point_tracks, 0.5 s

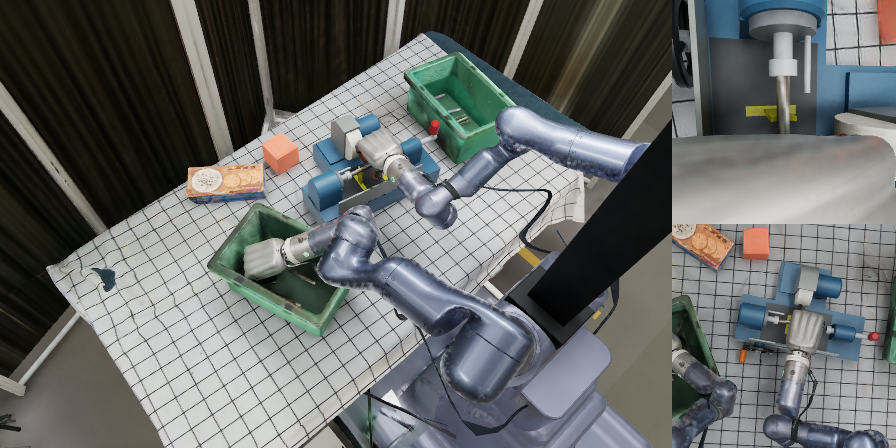R 84 -144 1230, -27 40 87, -47 -85 24, 29, tips -13 94 119, -28 118 143, -27 72 89, -41 85 76, -54 84 63. L -158 92 1173, 5 12 99, -100 7 4, 26, tips 1 99 113, 18 123 136, 22 85 85, 38 88 75, 62 88 84. Camera 1081, 0 -53 -85
0: (387.0, 140.0, 1.125)
1: (374.4, 174.5, 1.224)
2: (364.9, 158.5, 1.236)
3: (-0.013, 0.094, 0.119)
4: (-0.028, 0.118, 0.143)
5: (-0.027, 0.072, 0.089)
6: (-0.041, 0.085, 0.076)
7: (-0.054, 0.084, 0.063)
10: (259.5, 260.3, 1.054)
11: (260.2, 263.1, 1.174)
12: (279.1, 261.8, 1.172)
13: (0.001, 0.099, 0.113)
14: (0.018, 0.123, 0.136)
15: (0.022, 0.085, 0.085)
16: (0.038, 0.088, 0.075)
17: (0.062, 0.088, 0.084)

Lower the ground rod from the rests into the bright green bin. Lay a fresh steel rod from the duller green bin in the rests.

0: (387.0, 140.1, 1.125)
1: (374.1, 174.1, 1.225)
2: (365.2, 159.0, 1.236)
10: (259.7, 263.9, 1.068)
11: (260.7, 266.3, 1.188)
12: (278.4, 265.2, 1.186)
